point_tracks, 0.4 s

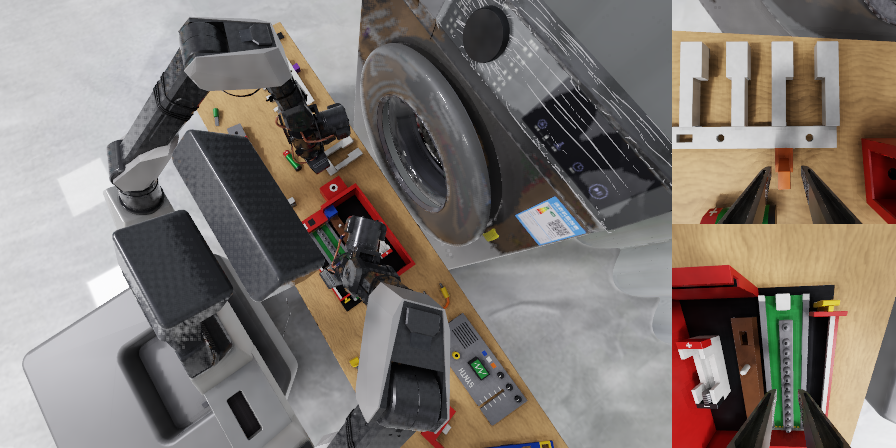R 14 87 764, -12 1 99, -83 54 -11, 15. L -62 -162 866, 6 19 98, 56 81 -19, 22. Camera 1167, 0 -23 -97
0: (350.6, 267.2, 0.645)
1: (348.4, 256.8, 0.766)
2: (335.8, 265.2, 0.762)
10: (305.9, 143.2, 0.749)
11: (317.1, 169.0, 0.862)
12: (308.4, 156.6, 0.870)

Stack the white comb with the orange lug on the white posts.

0: (350.5, 267.2, 0.645)
1: (348.2, 257.0, 0.766)
2: (336.0, 265.1, 0.762)
10: (305.8, 143.1, 0.749)
11: (314.9, 165.6, 0.864)
12: (310.8, 159.8, 0.868)
